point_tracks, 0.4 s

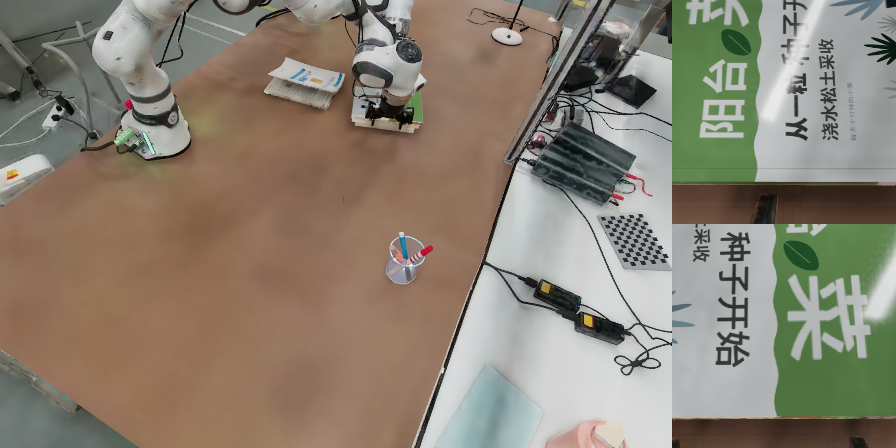R 168 -330 1331, -4 30 95, 99 12 0, 88. L 188 -499 1452, -11 91 40, -99 -12 -1, 0. Camera 881, 8 -60 -80
0: (392.4, 104.6, 1.216)
1: (370.2, 123.5, 1.330)
2: (402.1, 127.4, 1.331)
10: (393.1, 51.7, 1.405)
11: (384.8, 86.9, 1.452)
12: (390.2, 87.6, 1.453)

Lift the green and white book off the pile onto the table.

0: (393.0, 100.1, 1.229)
1: (370.9, 119.2, 1.343)
2: (402.6, 123.0, 1.343)
10: (393.3, 53.4, 1.391)
11: (385.0, 89.0, 1.438)
12: (390.5, 89.7, 1.438)
